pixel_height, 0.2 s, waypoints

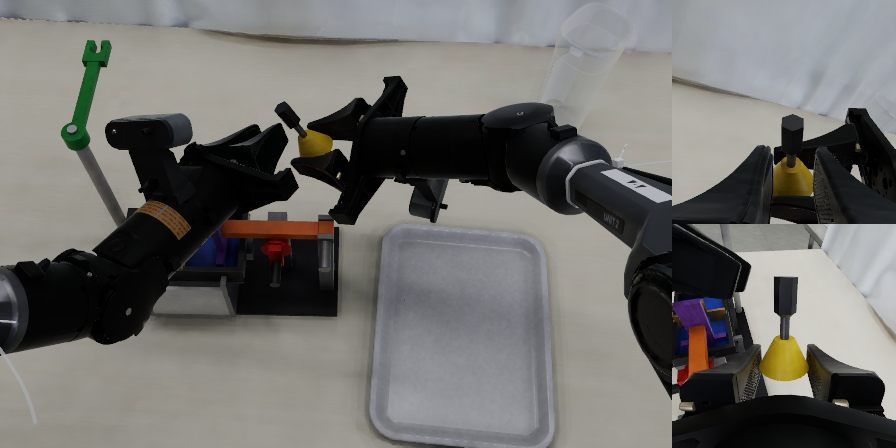R -22 582 428, -80 49 35, 35 -9 93, 39. L -69 524 397, 50 23 84, 80 -48 -35, 22. Camera 743, 0 86 50, 100 0 0

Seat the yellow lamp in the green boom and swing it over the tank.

R315149162500500500488 L272124217501500498501
